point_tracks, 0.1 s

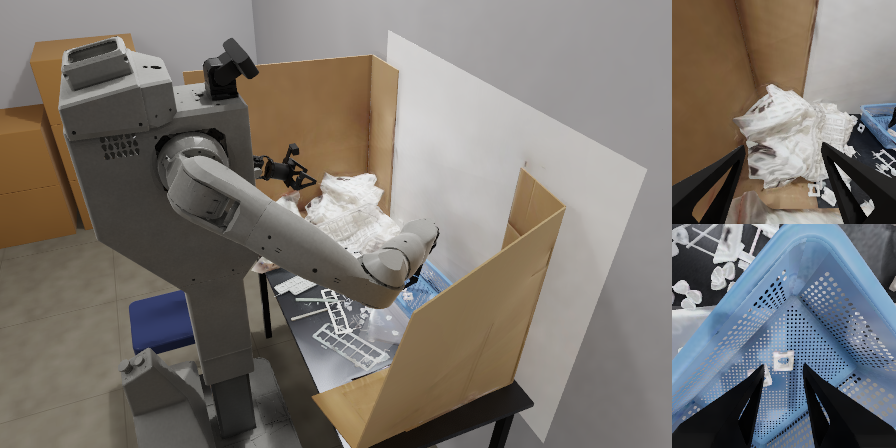R 219 184 1675, -23 75 62, 33 -54 77, 46. L -97 -169 1850, 86 10 50, 38 52 -76, 89. Camera 1138, 0 -83 -56
0: (416.1, 254.6, 1.601)
1: (401.7, 287.8, 1.650)
2: (406.4, 274.9, 1.701)
10: (277.6, 171.2, 1.790)
11: (314.0, 183.4, 1.808)
12: (303.6, 169.4, 1.891)

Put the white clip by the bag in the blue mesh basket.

0: (417.0, 241.4, 1.578)
1: (401.5, 275.4, 1.626)
2: (406.1, 262.7, 1.678)
10: (277.6, 171.2, 1.790)
11: (314.0, 183.5, 1.808)
12: (303.6, 169.5, 1.892)
